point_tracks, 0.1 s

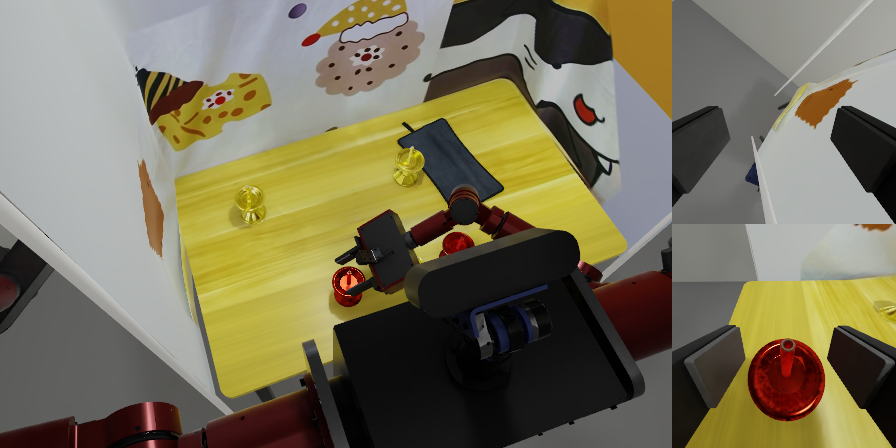R 27 107 1135, -80 49 35, -32 -84 45, 64. L -435 65 804, -19 -10 98, 60 -80 3, 78. Camera 1169, 0 -47 -88
0: (396.7, 248.1, 1.093)
1: (355.5, 292.9, 1.116)
2: (342.4, 257.8, 1.154)
10: (12.4, 284.3, 0.687)
11: (64.3, 241.0, 0.805)
12: (23.8, 293.7, 0.802)

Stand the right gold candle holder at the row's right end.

0: (398.7, 244.4, 1.082)
1: (358.0, 292.7, 1.102)
2: (342.7, 251.4, 1.146)
10: (12.4, 284.3, 0.687)
11: (64.2, 241.2, 0.805)
12: (23.9, 293.5, 0.802)
